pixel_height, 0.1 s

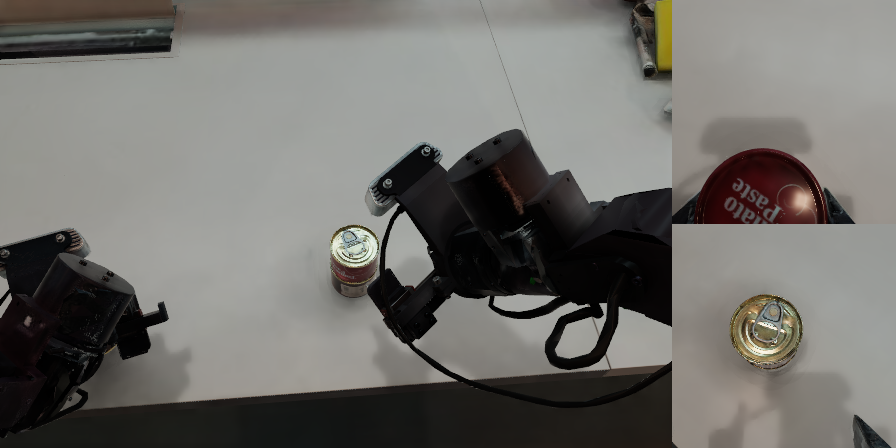R 70 487 288, -44 78 44, 70 0 71, 87. L -250 548 250, -20 78 60, 95 -1 33, 52. Camera 609, 0 83 56, 100 0 0

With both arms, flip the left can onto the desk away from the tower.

R404260118500500500501 L087322059501500502488
